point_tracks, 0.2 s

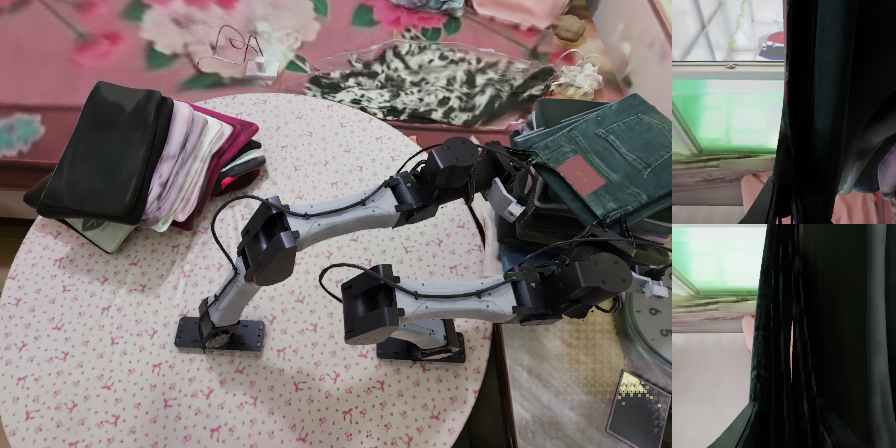R 471 -7 672, 63 -69 35, 0 46 89, 26. L 348 -117 713, 94 -31 15, 1 46 89, 9. Camera 944, 1 -47 -88
0: (585.1, 272.0, 0.630)
1: (622.3, 213.4, 0.652)
2: (605.6, 226.0, 0.693)
10: (470.0, 178.4, 0.695)
11: (526.1, 163.7, 0.726)
12: (532.8, 153.9, 0.700)

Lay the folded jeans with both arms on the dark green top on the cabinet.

0: (584.3, 272.9, 0.633)
1: (616.1, 218.6, 0.668)
2: (608.8, 224.1, 0.686)
10: (471.0, 180.5, 0.695)
11: (529.0, 165.4, 0.720)
12: (533.7, 158.7, 0.702)
